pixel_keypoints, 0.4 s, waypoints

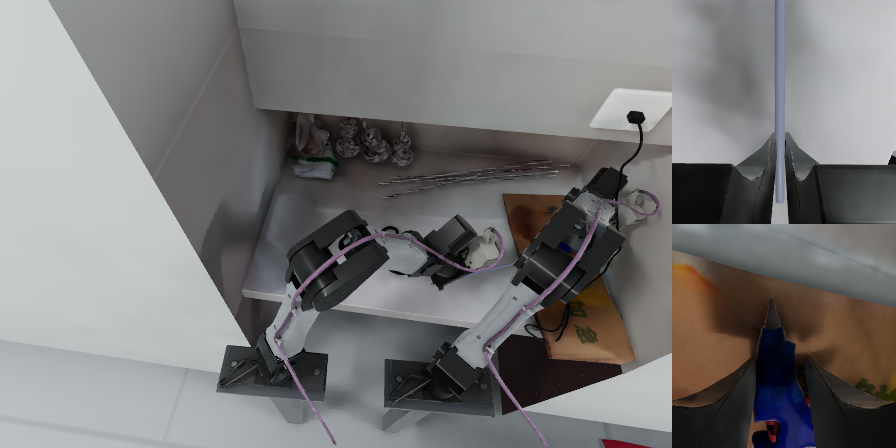R 589 52 975, 58 34 74, 21 82 -54, 36. L 277 131 953, 64 27 72, 23 82 -52, 6. Camera 896, 2 -54 -84

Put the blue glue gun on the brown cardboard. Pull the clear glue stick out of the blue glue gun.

R736501484742520475746531495 L581566485608583487605573483
